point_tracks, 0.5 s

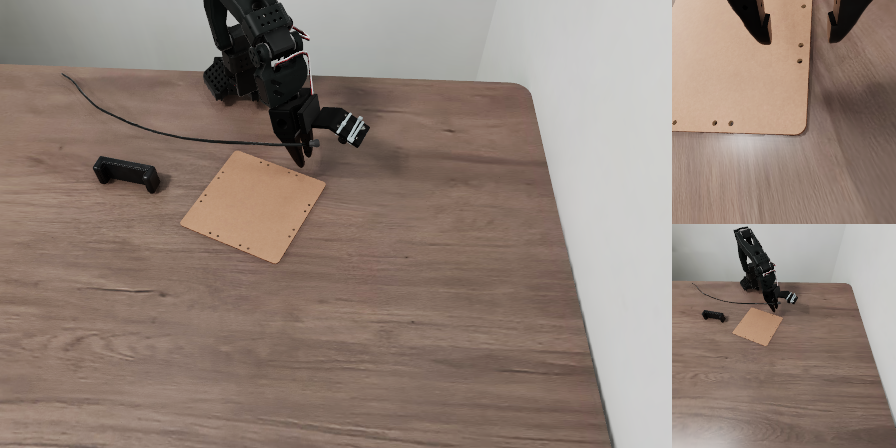R -43 -97 790, 16 78 61, 35 -62 70, 21. Camera 629, 1 -58 -81
0: (286.6, 71.9, 0.717)
1: (298.8, 161.9, 0.776)
2: (310.4, 145.9, 0.805)

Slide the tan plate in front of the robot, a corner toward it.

0: (287.7, 70.1, 0.715)
1: (301.4, 161.0, 0.772)
2: (312.8, 145.3, 0.801)
